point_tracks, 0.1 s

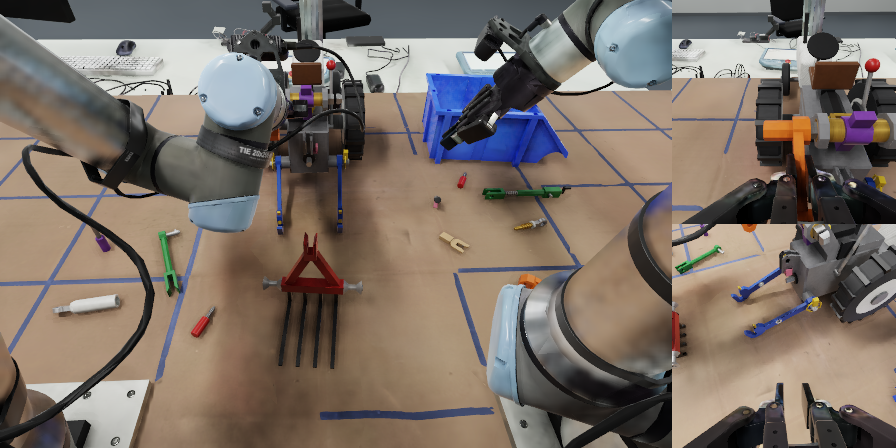R 192 -144 656, -56 44 70, 32 -67 67, 19. L -113 -201 701, -4 -22 97, 100 -4 3, 10. Camera 562, 1 -71 -70
0: (512.4, 90.1, 0.572)
1: (448.5, 144.8, 0.643)
2: (451.4, 132.8, 0.669)
10: (263.7, 107.5, 0.584)
11: (281.7, 112.1, 0.701)
12: (264.7, 112.6, 0.700)

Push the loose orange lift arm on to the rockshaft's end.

0: (512.5, 90.2, 0.572)
1: (448.6, 144.9, 0.643)
2: (451.5, 132.9, 0.669)
10: (268.0, 108.0, 0.584)
11: (282.3, 112.6, 0.702)
12: (271.2, 112.9, 0.701)
